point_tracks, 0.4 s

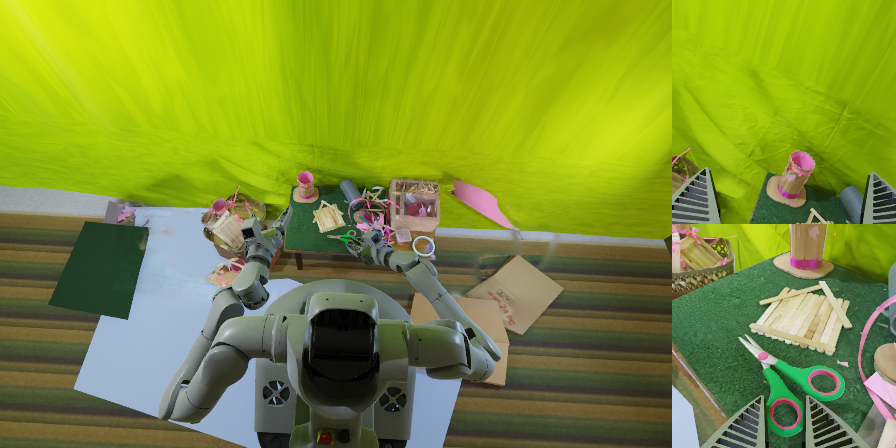R 64 78 1477, -55 -17 82, 72 -59 36, 28. L -211 -37 1194, 3 -61 79, 95 -22 -20, 119. Camera 1366, 2 -49 -87
0: (370.1, 250.1, 1.379)
1: (347.4, 246.8, 1.469)
2: (355.8, 239.6, 1.486)
10: (265.3, 236.0, 1.100)
11: (291.5, 207.7, 1.180)
12: (252.7, 217.4, 1.208)

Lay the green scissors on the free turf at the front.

0: (370.4, 251.7, 1.397)
1: (350.4, 246.3, 1.491)
2: (353.8, 243.3, 1.498)
